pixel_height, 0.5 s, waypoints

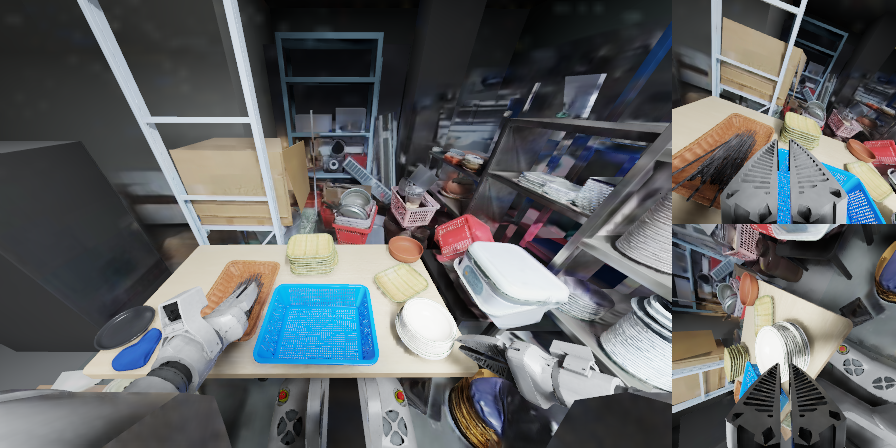R 337 535 240, -38 66 64, 33 75 -58, 15. L -234 423 327, 0 38 92, 94 -32 13, 18. Base. Camera 683, 0 55 84, 100 0 0

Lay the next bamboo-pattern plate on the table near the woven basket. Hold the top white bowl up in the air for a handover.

R464345148500500500499 L251279269508492487499
